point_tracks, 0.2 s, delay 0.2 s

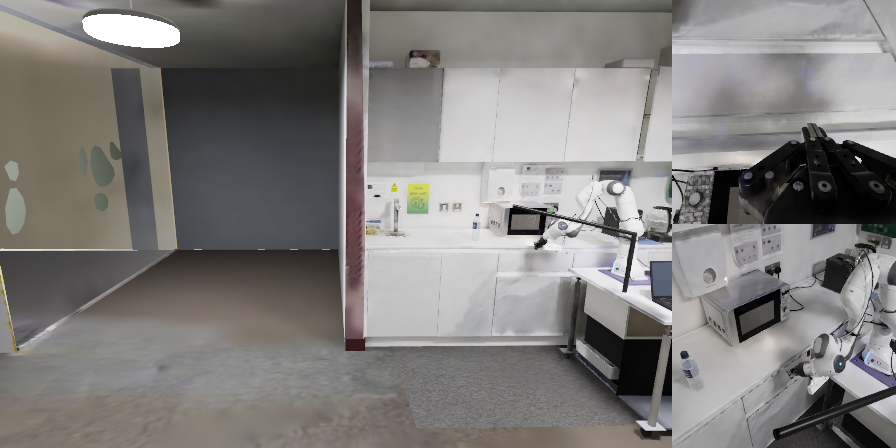R 1538 186 2884, -9 52 85, -100 -3 -8, 0. Camera 789, 0 -98 -21
0: (544.8, 240.7, 2.782)
1: (537.3, 248.3, 2.885)
2: (534.8, 248.2, 2.883)

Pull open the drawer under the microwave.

0: (541.1, 249.4, 2.792)
1: (533.9, 252.0, 2.909)
2: (531.4, 252.0, 2.909)
